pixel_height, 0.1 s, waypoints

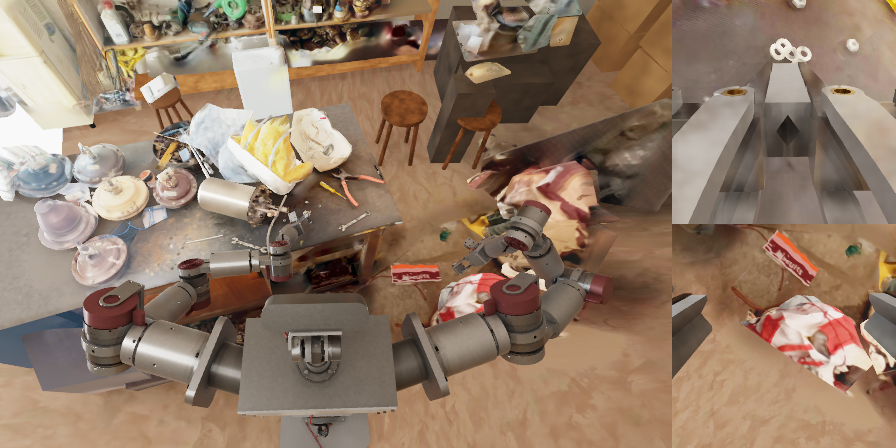R 443 1076 475, 1 96 29, 74 -21 64, 82. L -98 1193 686, 14 71 69, 90 -38 20, 0. Camera 1213, 2 87 49, 100 -2 0

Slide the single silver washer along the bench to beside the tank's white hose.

R464258137500500500500 L304223019499501501500
